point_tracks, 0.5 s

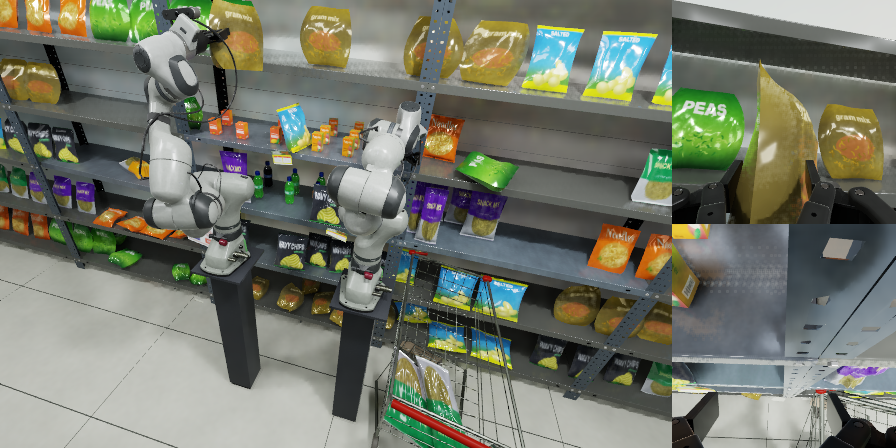R 284 -248 1514, 8 46 88, 97 18 -18, 88. L -398 -663 1194, 41 -61 68, 91 18 -38, 55. Camera 1415, 6 -83 -56
0: (403.3, 149.4, 1.409)
1: (388.6, 165.6, 1.524)
2: (413.3, 169.2, 1.505)
10: (196.9, 40.4, 1.112)
11: (229.1, 31.5, 1.180)
12: (212.1, 32.0, 1.208)

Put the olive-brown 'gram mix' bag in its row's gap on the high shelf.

10: (237.7, 31.8, 1.128)
11: (273.0, 22.6, 1.165)
12: (260.4, 24.1, 1.213)
